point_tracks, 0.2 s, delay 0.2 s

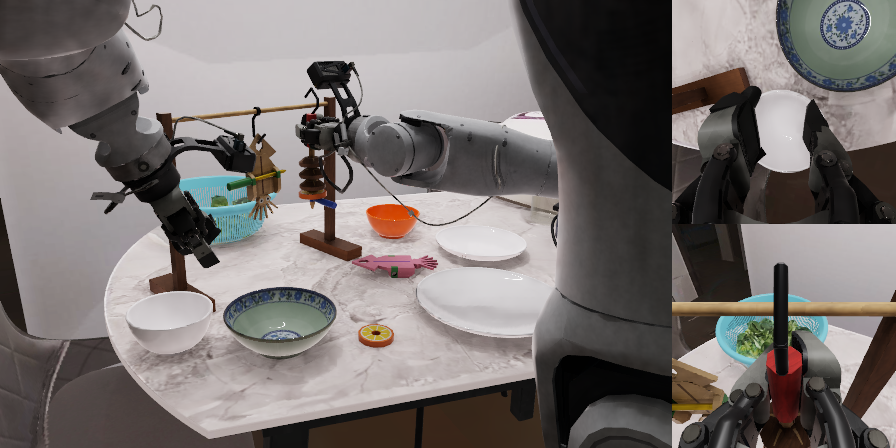R -63 -169 986, -69 -23 68, 72 -23 65, 7. L -173 37 729, 33 71 62, 48 45 -76, 29. Camera 407, 0 -95 -32
0: (348.2, 138.0, 0.904)
1: (294.9, 130.5, 0.977)
2: (306.6, 128.7, 0.995)
10: (156.7, 183.0, 0.654)
11: (210.5, 260.9, 0.710)
12: (199.5, 242.8, 0.747)

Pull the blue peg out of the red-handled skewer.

0: (369.4, 147.5, 0.886)
1: (315.2, 137.8, 0.961)
2: (323.5, 138.6, 0.975)
10: (181.4, 171.1, 0.665)
11: (240.1, 241.4, 0.727)
12: (219.2, 230.6, 0.760)
